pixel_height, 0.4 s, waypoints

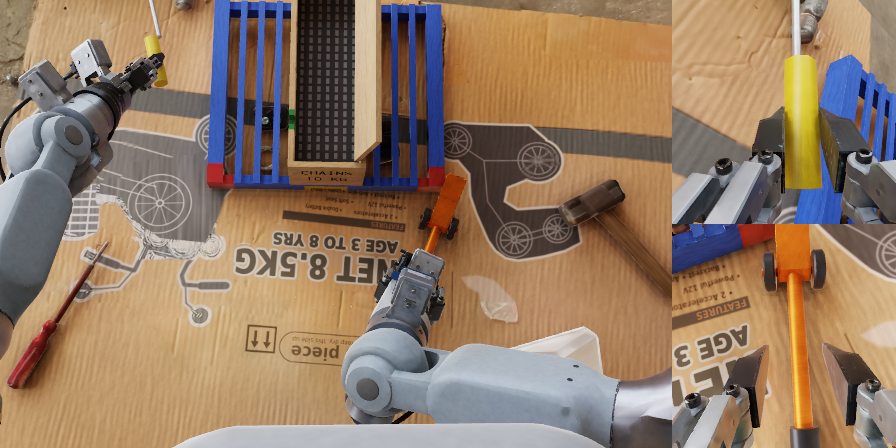R 120 1158 226, 23 81 54, 93 -1 -37, 37. L -271 1122 538, 26 64 72, 78 -58 24, 20. Camera 1219, 0 97 25, 100 0 0

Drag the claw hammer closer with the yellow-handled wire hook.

R420270051500500499499 L156060098500500500480
